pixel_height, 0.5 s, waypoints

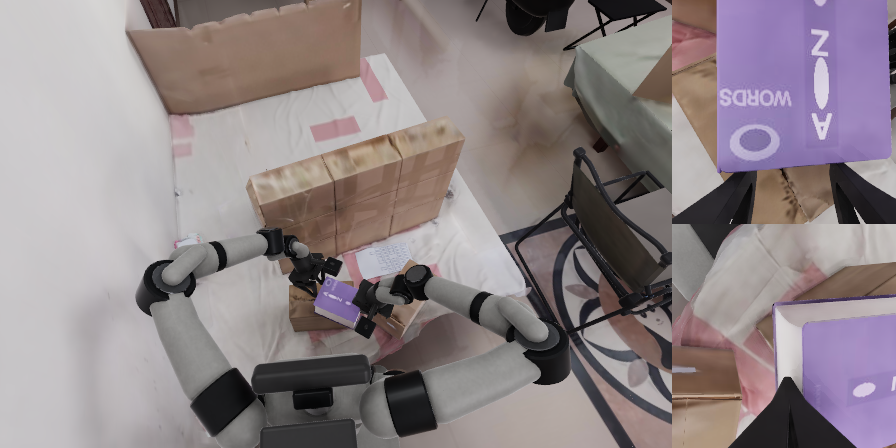R 50 1000 355, -35 94 -1, -86 -32 41, 0. L -77 999 419, 32 87 -37, -38 -24 -89, 45. Camera 1228, -2 84 54, 100 2 0

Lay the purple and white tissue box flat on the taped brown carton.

R395294239503500506500 L364283237496505494499
